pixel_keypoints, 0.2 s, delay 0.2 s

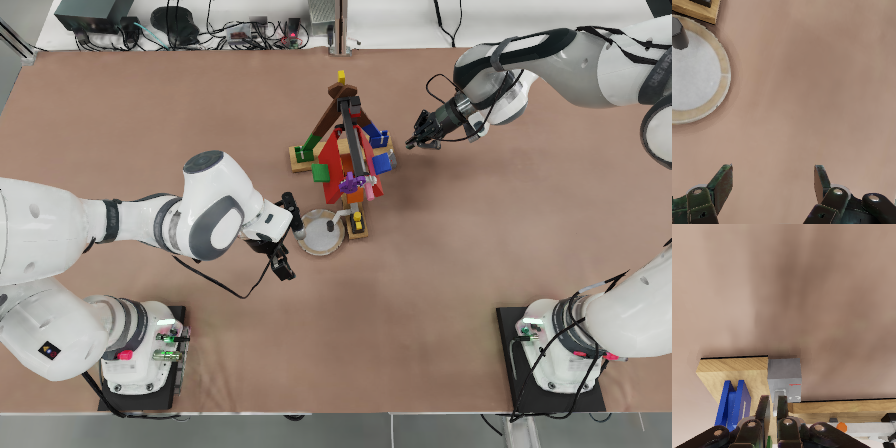R 222 -239 989, -63 37 68, 17 92 -35, 7. L -118 100 810, 28 57 77, 35 69 -64, 68. Camera 934, -1 -35 -94

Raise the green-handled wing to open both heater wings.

R608346500573373502575388498 L423522487461579474440549485
